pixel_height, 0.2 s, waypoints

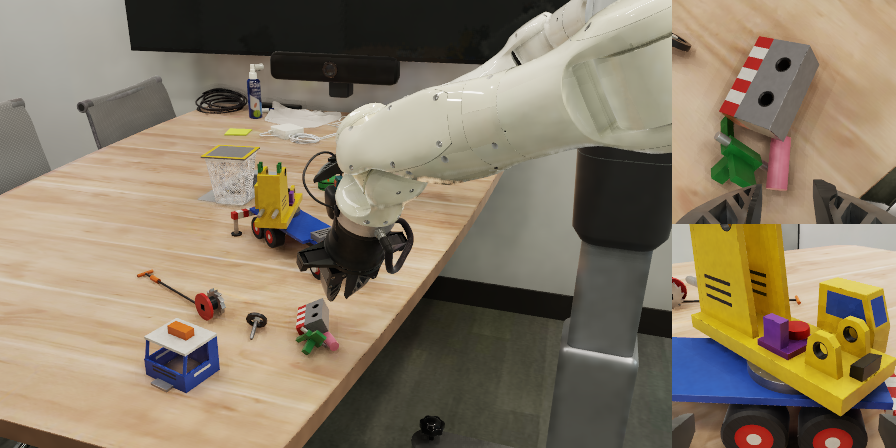R -15 442 1281, -76 25 -60, -62 -1 78, 69. L 3 433 801, -17 89 42, 91 -1 41, 21. Camera 529, 0 38 93, 100 1 0

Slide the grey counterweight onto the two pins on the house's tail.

R330186088500500500501 L341330061544500497498
